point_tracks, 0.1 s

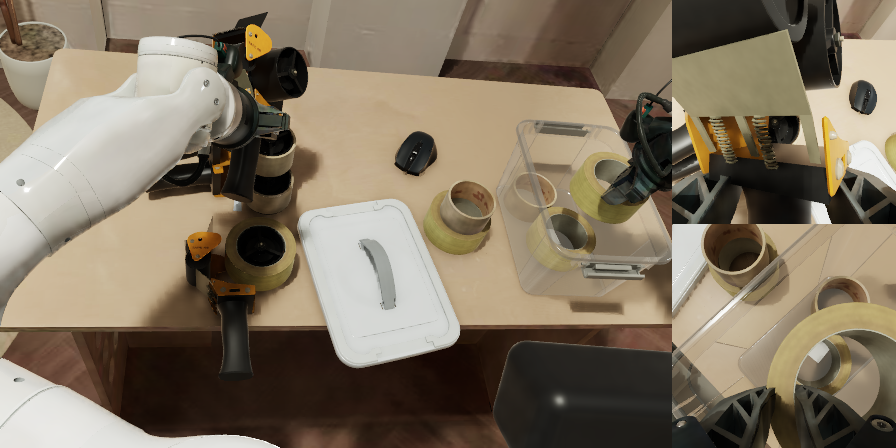R 413 -43 919, -35 41 84, 61 -58 54, 17. L -119 -132 840, 17 -3 98, 98 10 -17, 41. Camera 853, 17 -56 -81
0: (671.3, 155.9, 0.818)
1: (602.2, 202.4, 0.909)
2: (611.3, 188.9, 0.929)
10: (219.7, 116.4, 0.722)
11: (272.1, 130.9, 0.835)
12: (230.1, 127.6, 0.845)

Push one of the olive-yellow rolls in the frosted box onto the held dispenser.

0: (681.8, 130.3, 0.783)
1: (604.8, 173.6, 0.877)
2: (609.7, 166.8, 0.888)
10: (219.6, 116.4, 0.722)
11: (257.8, 129.9, 0.838)
12: (244.1, 128.8, 0.842)
